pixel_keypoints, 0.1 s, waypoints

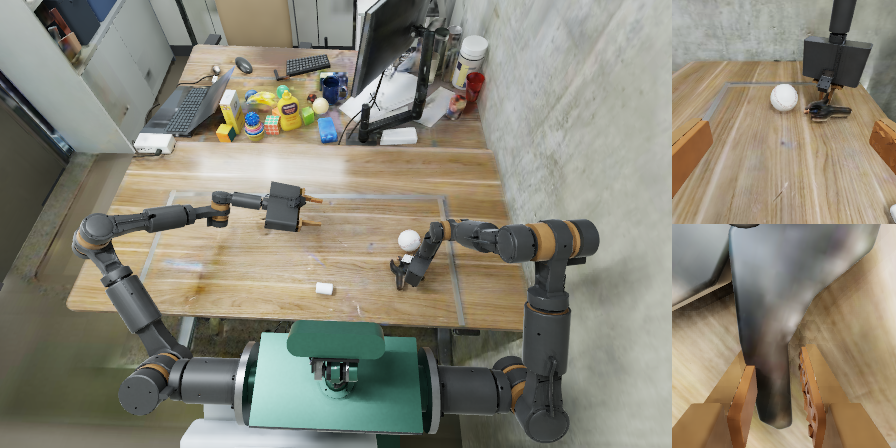R 261 162 1149, 2 52 86, 54 -73 43, 17. L -55 -35 1054, 97 15 19, -3 86 -51, 72. Camera 1099, -2 -51 -86

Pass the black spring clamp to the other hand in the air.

R588547488579576491582567487 L442473500481502500483463500
